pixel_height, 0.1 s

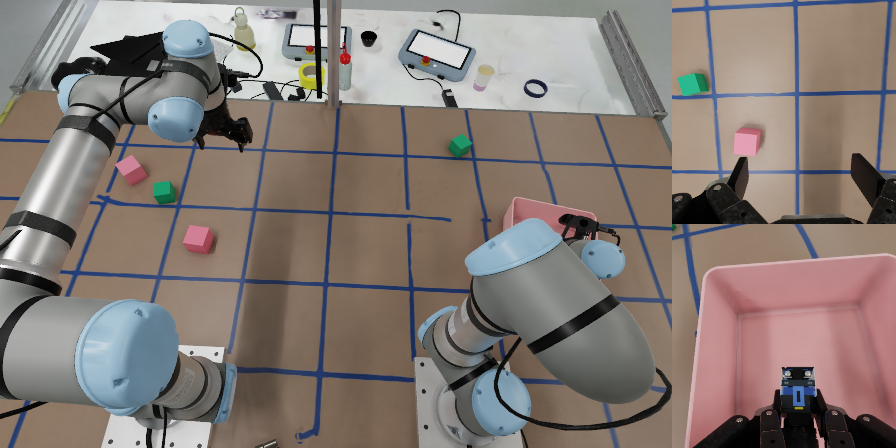R 594 993 459, 16 87 46, 94 0 -33, 31. L -257 739 603, -5 99 9, 100 6 -4, 88. Camera 1095, 1 88 48, 100 -1 0

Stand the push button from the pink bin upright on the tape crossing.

R546250105500500500469
